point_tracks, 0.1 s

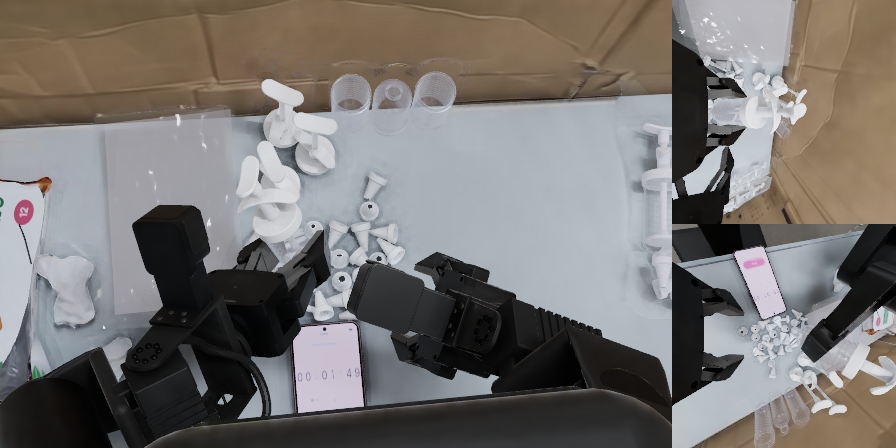R 79 79 819, -33 -7 94, 33 -94 5, 62. L -37 22 783, 41 -53 74, 88 2 -47, 41. Camera 920, 0 -19 -98
0: (478.2, 328.5, 0.706)
1: (403.8, 345.4, 0.817)
2: (431.4, 265.3, 0.821)
10: (232.0, 328.8, 0.694)
11: (325.4, 249.3, 0.768)
12: (269.0, 246.9, 0.797)

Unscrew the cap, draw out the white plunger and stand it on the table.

0: (486.6, 318.7, 0.683)
1: (394.6, 333.1, 0.788)
2: (428.8, 250.9, 0.794)
10: (244.3, 331.5, 0.703)
11: (316.4, 247.6, 0.784)
12: (297.5, 244.6, 0.792)
